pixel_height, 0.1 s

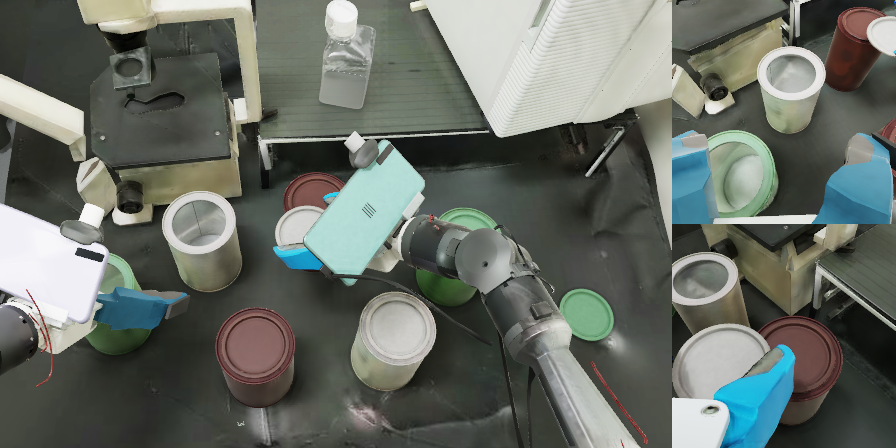R 11 740 394, -63 63 45, 59 2 80, 84. L -210 720 302, 29 72 63, 91 0 -41, 94. Camera 923, 6 88 48, 100 -7 0

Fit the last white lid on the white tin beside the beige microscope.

R281224184502491501490 L127281203500500500501
